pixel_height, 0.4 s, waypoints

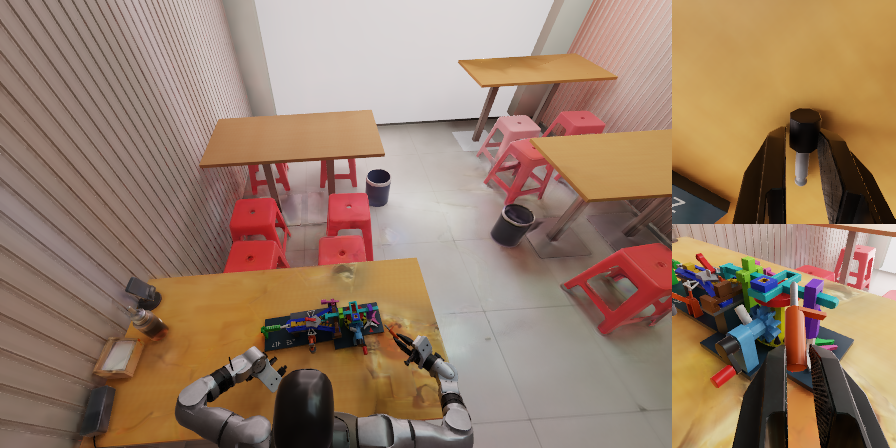R 169 951 350, -70 14 70, 70 0 71, 11. L -273 1070 271, 1 100 0, -63 1 -78, 15. Camera 1085, -2 74 67, 100 3 0

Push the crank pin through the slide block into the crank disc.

R397338134500500500489 L264373050500500500487
